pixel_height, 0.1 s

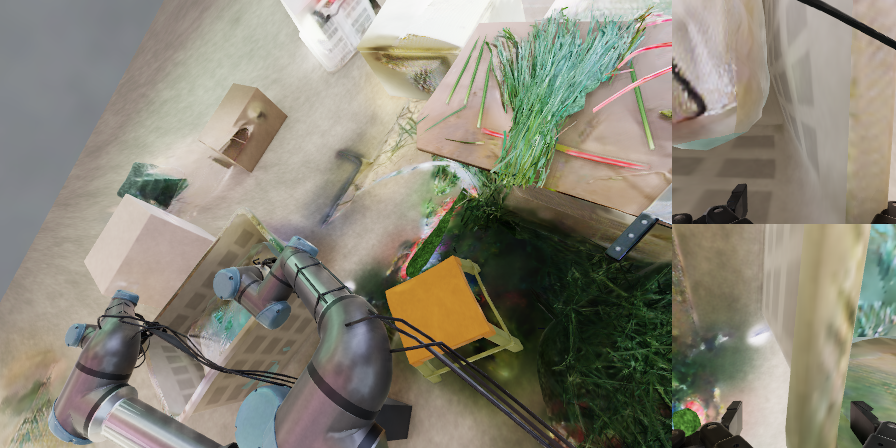R -694 817 399, -5 92 39, -69 -32 65, 87. L -1388 814 260, -9 99 10, -73 0 -68, 88. Camera 1134, -49 73 47, 83 56 0

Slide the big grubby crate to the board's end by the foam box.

R297274318500500500501 L158341320500500500499
